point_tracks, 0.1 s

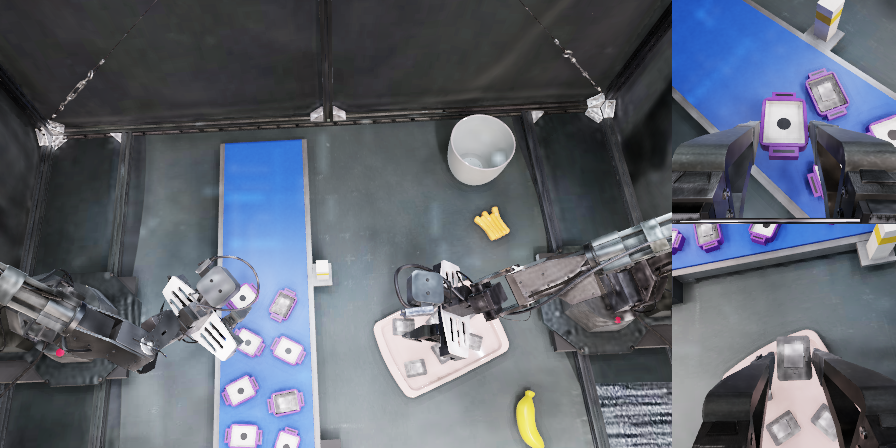R 119 168 915, -66 36 66, 3 -87 50, 28. L -169 131 943, 45 -18 88, 70 68 -21, 37. Camera 1019, 0 -39 -92
0: (466.3, 305.9, 0.835)
1: (408.0, 338.5, 0.903)
2: (407.0, 311.1, 0.927)
10: (190.1, 324.3, 0.838)
11: (248.5, 312.3, 0.937)
12: (226.6, 288.7, 0.949)

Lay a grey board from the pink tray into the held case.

0: (438.6, 311.8, 0.813)
1: (377.3, 334.4, 0.885)
2: (379.3, 309.3, 0.903)
10: (189.1, 307.8, 0.835)
11: (252.5, 314.3, 0.921)
12: (242.0, 290.8, 0.939)
